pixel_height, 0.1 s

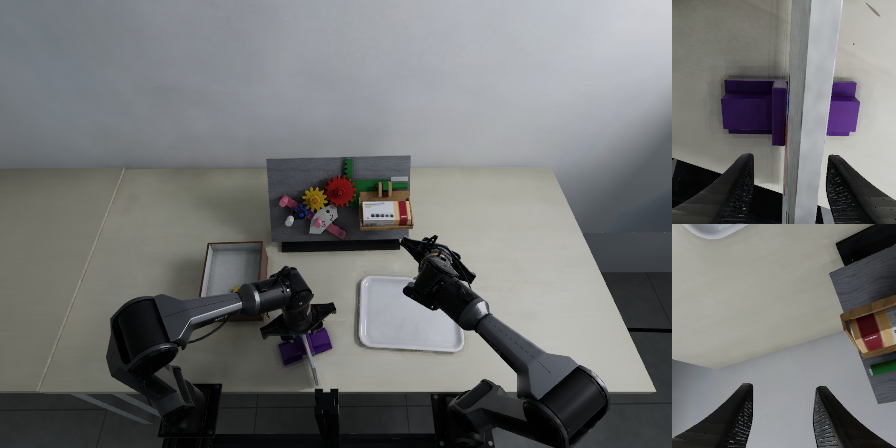R 216 800 466, 23 70 68, -87 -17 47, 37. L -89 916 324, 0 100 -1, 93 1 36, 44. Camera 1030, -1 83 56, 100 1 0

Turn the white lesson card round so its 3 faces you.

R437251230500500500501 L302332114500501500501
